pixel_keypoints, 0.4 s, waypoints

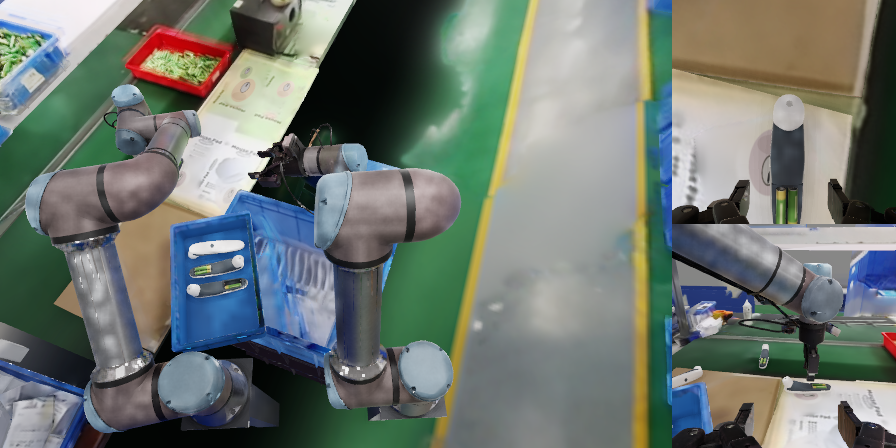R -223 -165 1109, -90 -1 44, 24 -85 47, 70. L -585 -205 1372, 0 49 87, -97 -21 11, 65. Camera 1181, 0 -49 -87

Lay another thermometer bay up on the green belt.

R457409500414433498426392501 L323398534327427531347433532
